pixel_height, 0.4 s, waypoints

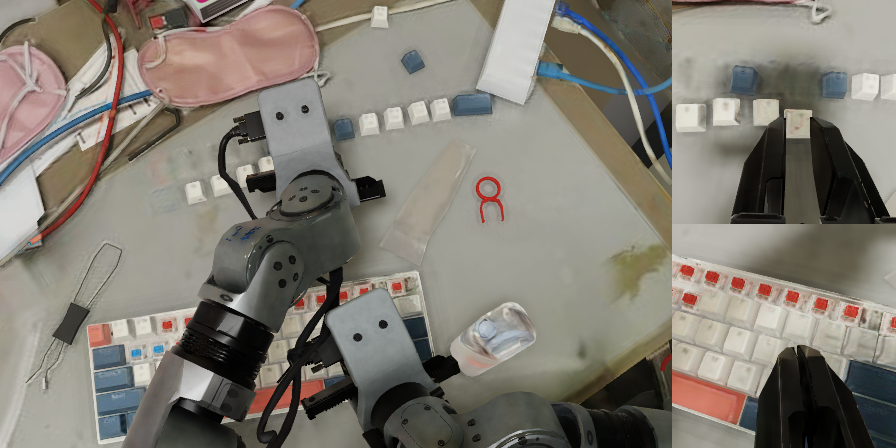R 10 673 98, -36 73 59, 89 9 44, 0. L -16 684 265, 0 78 63, 97 -15 20, 13. Camera 715, 0 96 29, 100 0 0

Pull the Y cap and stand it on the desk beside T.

R351345039498499498500 L321153037501500499487
